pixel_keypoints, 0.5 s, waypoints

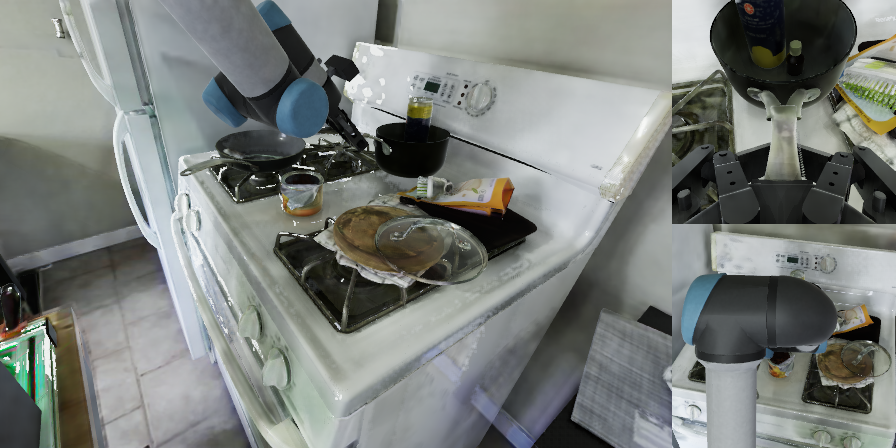R 43 -170 704, 57 53 63, 37 52 -77, 1. Camera 350, 5 -84 -54

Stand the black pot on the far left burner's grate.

R485309489517372487520375494
